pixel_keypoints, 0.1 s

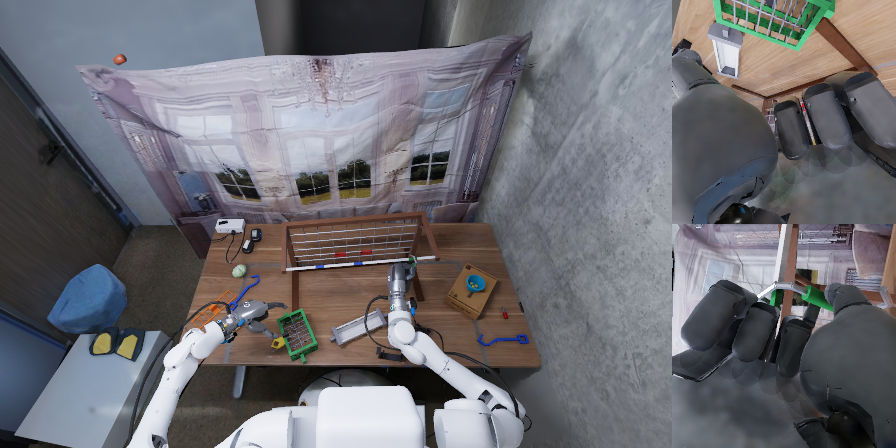R 289 157 1219, 81 -38 45, 47 88 -10, 12, tips -45 -156 227, -46 -176 230, -17 -147 130, 6 -146 128, 25 -145 122. L -213 364 1181, 44 62 65, 15 -77 63, 94, tips -92 114 217, -97 227 213, -37 148 124, -17 150 124, 3 154 118. Camera 1346, -3 -63 -77

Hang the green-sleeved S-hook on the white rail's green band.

R551582504574559503576567504i500500500 L423626500
